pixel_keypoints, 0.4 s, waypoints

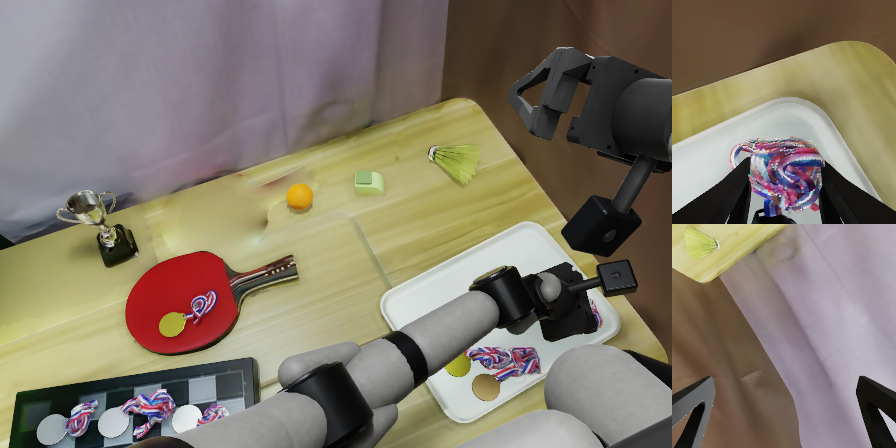R 198 -104 515, -34 -27 90, -90 -18 -40, 89. L 378 140 875, 72 35 60, 4 84 -54, 39. Camera 825, 0 -54 -84

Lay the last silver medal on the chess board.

L709605499752656504744618494
